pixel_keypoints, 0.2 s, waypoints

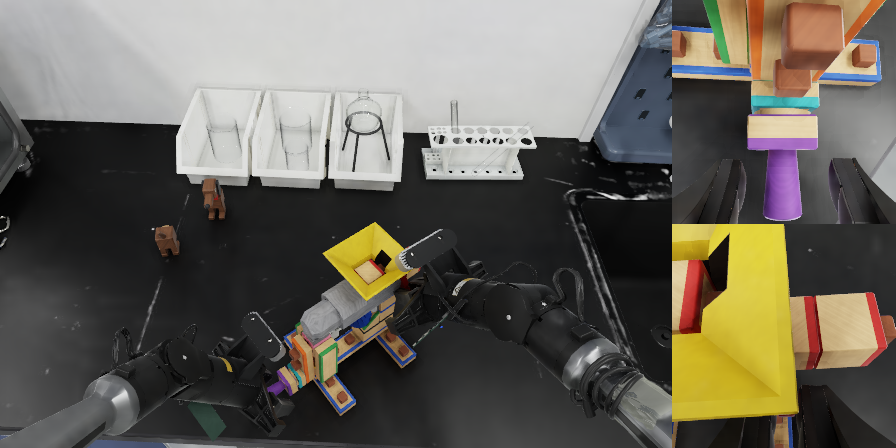R 108 98 708, -41 3 91, 80 -46 38, 9. L -92 251 726, 49 38 79, 59 51 -62, 40. Camera 766, 0 -65 -76

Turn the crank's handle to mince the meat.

R626614500568606502579594498 L385734500449770502430730498
